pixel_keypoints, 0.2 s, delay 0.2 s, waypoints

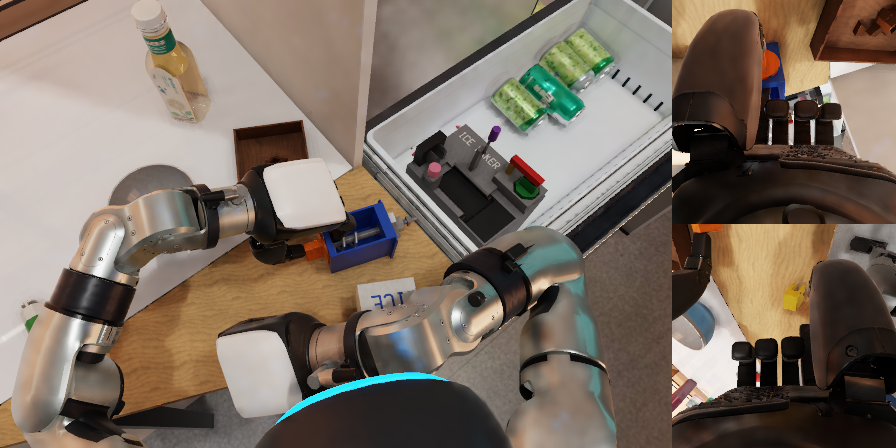R -55 169 539, 3 53 85, -96 26 -13, 35, tips -65 75 186, -70 128 192, -56 85 122, -74 95 117, -93 101 109. L -25 25 608, 27 43 86, -91 39 9, 38, tips -25 -67 197, -26 -125 203, -29 -83 134, -49 -88 131, -70 -93 128. Camera 630, 0 -41 -91

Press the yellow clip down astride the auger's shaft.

R424623554466668544416691543t500500500i500500500m500500500 L448467508467541504494523508t500500500i500500500
